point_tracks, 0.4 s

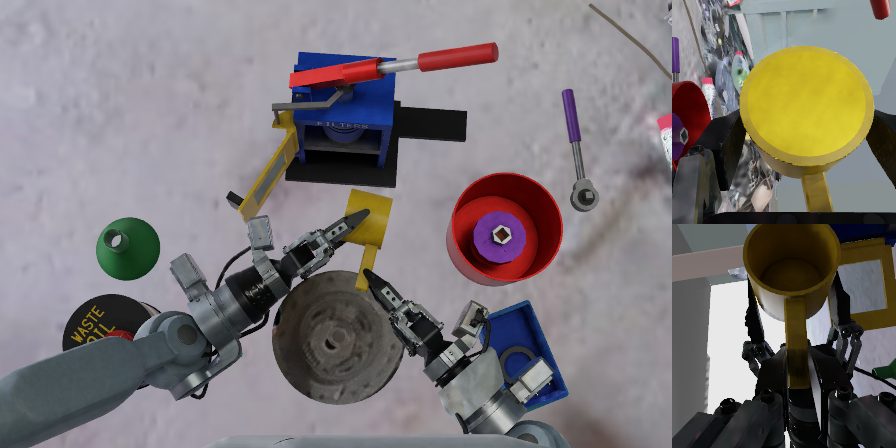R 42 67 1045, -66 -73 20, -3 29 96, 14. L 34 -8 1067, 83 -56 7, -1 -14 -99, 68. Camera 1329, 0 -19 -98
0: (435.0, 350.4, 1.021)
1: (370.8, 274.4, 1.029)
2: (368.9, 280.6, 1.061)
10: (284.8, 271.1, 1.058)
11: (363.7, 212.9, 1.024)
12: (361.9, 222.8, 1.111)

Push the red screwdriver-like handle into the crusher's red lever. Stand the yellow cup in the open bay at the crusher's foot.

0: (434.8, 350.5, 1.021)
1: (370.3, 275.8, 1.035)
2: (369.2, 279.4, 1.055)
10: (284.8, 271.0, 1.058)
11: (363.9, 211.5, 1.012)
12: (361.8, 223.9, 1.121)
